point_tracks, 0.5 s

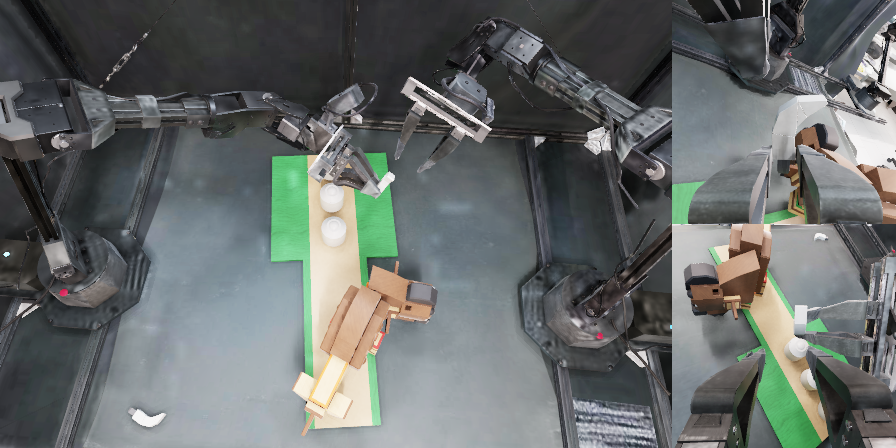R 122 -105 739, -52 82 24, -85 -52 -7, 35. L 66 -61 758, 81 57 9, -24 48 -85, 15. Camera 867, 1 -44 -90
0: (453.4, 94.9, 0.710)
1: (424.6, 168.9, 0.741)
2: (396.4, 151.0, 0.737)
10: (317.0, 145.4, 0.747)
11: (373.7, 191.9, 0.743)
12: (377.2, 183.4, 0.772)

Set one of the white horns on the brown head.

0: (451.4, 97.1, 0.715)
1: (423.4, 170.8, 0.744)
2: (394.9, 152.9, 0.741)
10: (320.6, 157.3, 0.758)
11: (379.3, 198.6, 0.758)
12: (380.7, 194.1, 0.776)
